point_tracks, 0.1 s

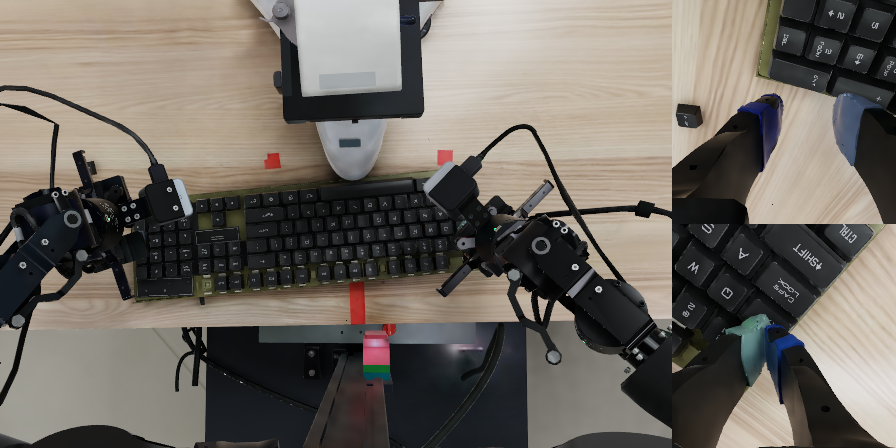R 160 5 810, -14 -13 98, 70 -71 0, 0. L -245 -1 810, 5 -2 100, 31 95 1, 26. Camera 853, -4 -7 -100
0: (508.7, 243.8, 0.692)
1: (464.0, 233.9, 0.810)
2: (475.8, 221.9, 0.810)
10: (89.7, 225.3, 0.690)
11: (136.8, 241.0, 0.810)
12: (124.8, 204.8, 0.810)

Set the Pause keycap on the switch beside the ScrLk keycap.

10: (64.5, 203.9, 0.692)
11: (112.6, 216.2, 0.813)
12: (97.1, 180.5, 0.810)
